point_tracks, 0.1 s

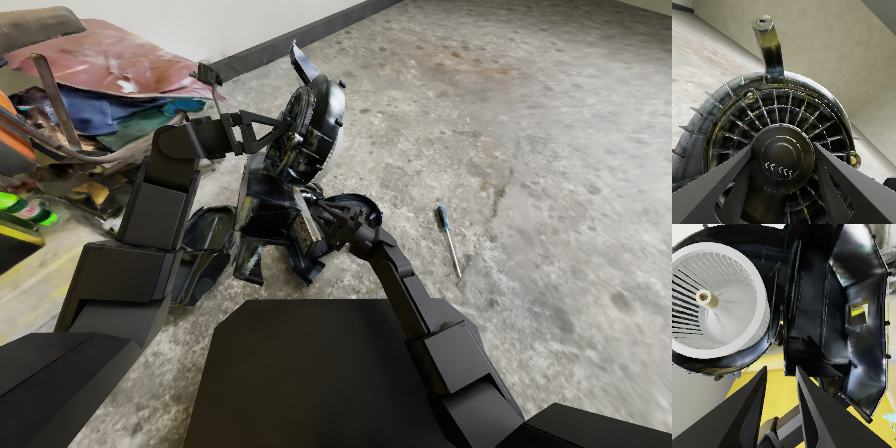R -38 -32 449, -84 -53 -13, -51 67 53, 32. L -114 -190 391, 91 -30 28, 38 39 -84, 65. Base. Camera 751, 0 -50 -87
0: (362.8, 237.8, 0.465)
1: (324.8, 201.6, 0.435)
2: (314.1, 218.0, 0.463)
10: (211.9, 138.5, 0.358)
11: (281.3, 126.9, 0.356)
12: (275.2, 127.5, 0.427)
base: (0.000, 0.000, 0.000)

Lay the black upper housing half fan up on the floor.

0: (360.4, 238.9, 0.465)
1: (322.4, 202.5, 0.438)
2: (311.9, 219.1, 0.466)
10: (212.0, 138.5, 0.358)
11: (279.7, 127.2, 0.373)
12: (276.6, 127.4, 0.409)
